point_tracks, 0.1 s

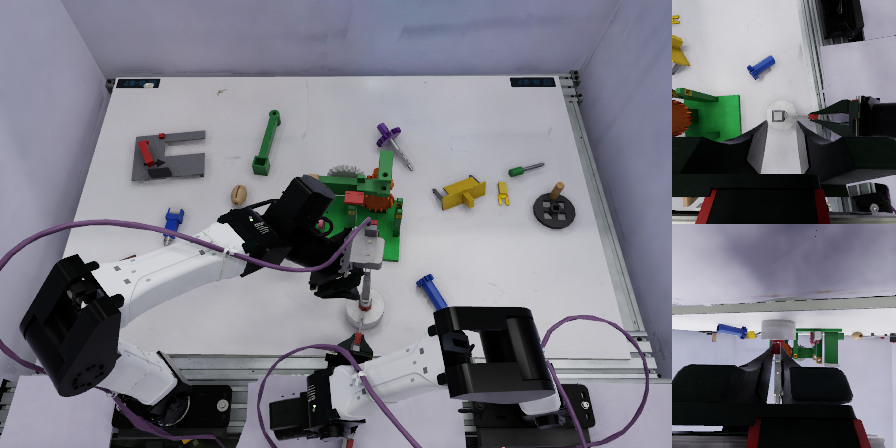R 38 213 914, 14 -14 98, -98 -17 11, 11. L 38 101 874, 79 41 46, -16 86 -48, 41. Camera 955, -2 -48 -88
0: (349.8, 372.7, 0.797)
1: (365.7, 345.7, 0.913)
2: (348.7, 342.2, 0.916)
10: (300.2, 256.5, 0.820)
11: (355.9, 300.1, 0.860)
12: (361.1, 267.1, 0.889)

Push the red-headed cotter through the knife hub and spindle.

0: (349.9, 372.8, 0.797)
1: (362.8, 345.1, 0.913)
2: (351.7, 342.8, 0.916)
10: (301.8, 262.0, 0.828)
11: (355.7, 305.8, 0.869)
12: (360.5, 272.9, 0.900)
